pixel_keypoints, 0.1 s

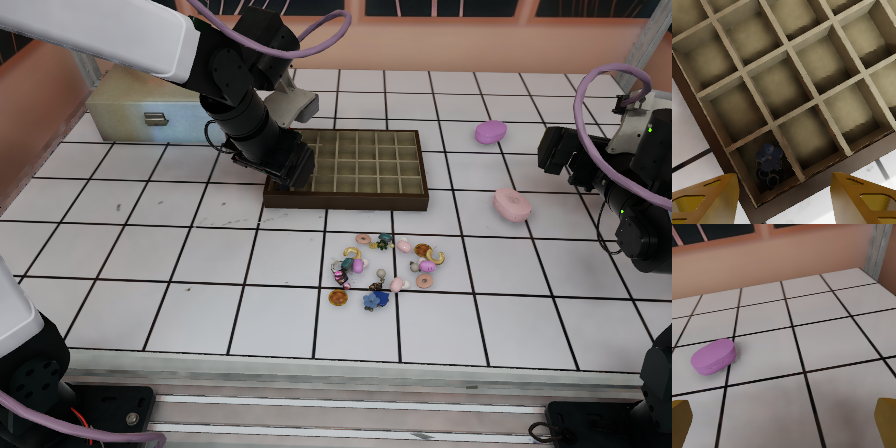R 360 -110 610, 14 -54 83, 98 19 -4, 93. L -77 -80 635, 23 32 92, 86 37 -34, 41. Camera 468, -1 -69 -72

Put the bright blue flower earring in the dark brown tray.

R789443500714372500794394500 L427347431476440434438414442
